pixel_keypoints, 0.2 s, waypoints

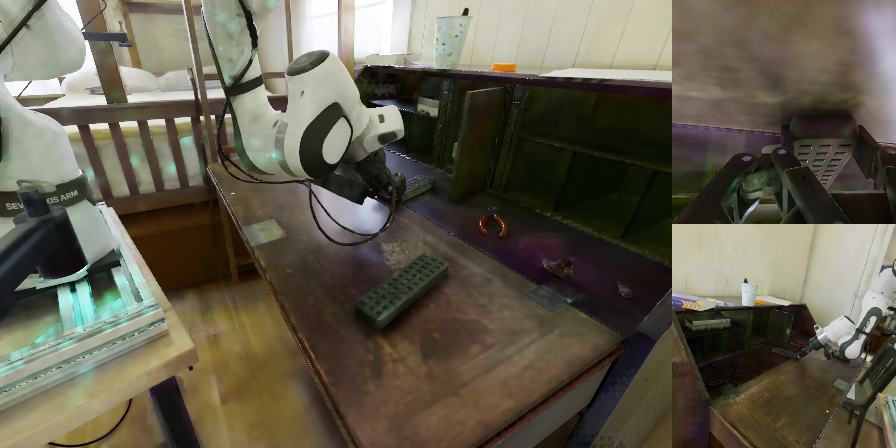R 114 -61 714, 45 48 75, -68 -36 64, 47. Camera 288, 0 -88 -47

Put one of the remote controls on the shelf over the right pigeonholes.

R530406499556461517546456481
